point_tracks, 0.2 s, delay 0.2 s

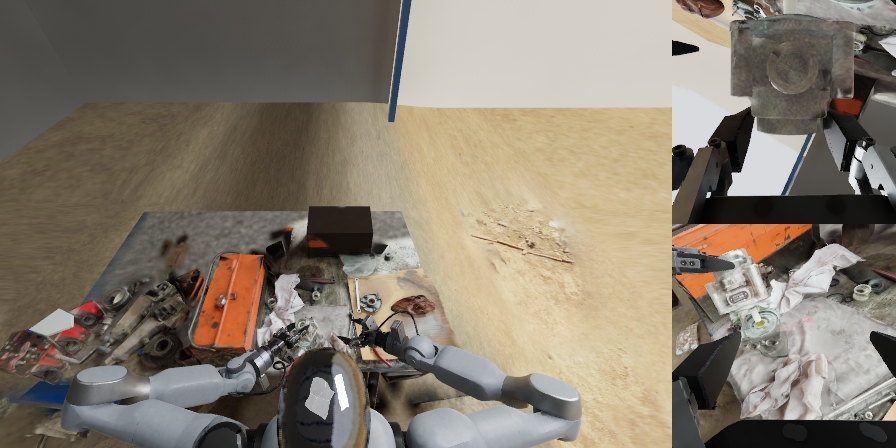R 33 398 1123, -81 -5 58, 56 -38 74, 98. L -128 383 1119, 58 -31 75, -80 -4 60, 54. Camera 1244, 0 -71 -71
0: (372.5, 336.8, 1.053)
1: (336.1, 338.5, 1.079)
2: (352.7, 318.5, 1.166)
10: (279.6, 344.2, 1.029)
11: (295.5, 322.3, 1.141)
12: (309.7, 327.1, 1.096)

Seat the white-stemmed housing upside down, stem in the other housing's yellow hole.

0: (375.6, 336.0, 1.060)
1: (340.5, 339.0, 1.096)
2: (357.1, 317.4, 1.176)
10: (280.9, 343.8, 1.020)
11: (300.3, 323.1, 1.121)
12: (306.9, 326.0, 1.102)
